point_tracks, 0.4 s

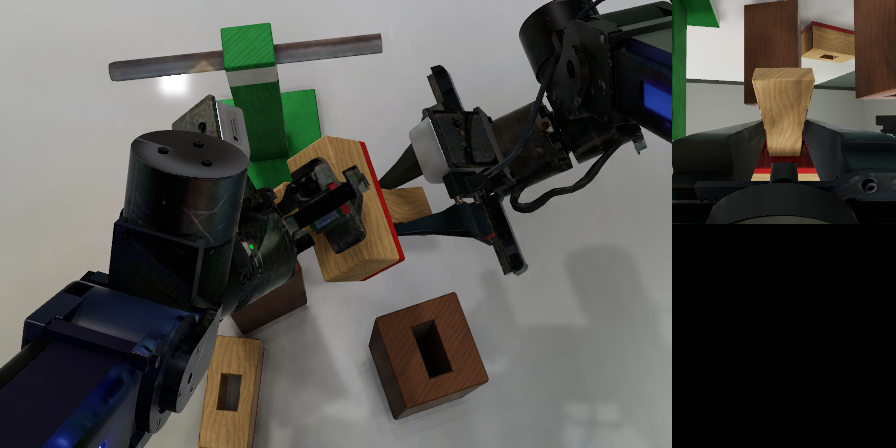R 43 -12 668, -86 39 33, 31 91 -28, 31. L -5 -10 612, 50 -28 82, -71 41 58, 44. Camera 802, 0 -29 -96
0: (530.0, 146.0, 0.628)
1: (379.2, 180.9, 0.675)
2: (400.0, 238.8, 0.661)
10: (230.2, 262.4, 0.514)
11: (300.0, 227.5, 0.631)
12: (361.5, 191.0, 0.594)

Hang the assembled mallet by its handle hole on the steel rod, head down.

0: (530.1, 145.8, 0.629)
1: (385.9, 198.1, 0.672)
2: (394.0, 220.7, 0.666)
10: (237.2, 260.2, 0.517)
11: (296.7, 229.8, 0.639)
12: (375.4, 182.6, 0.591)
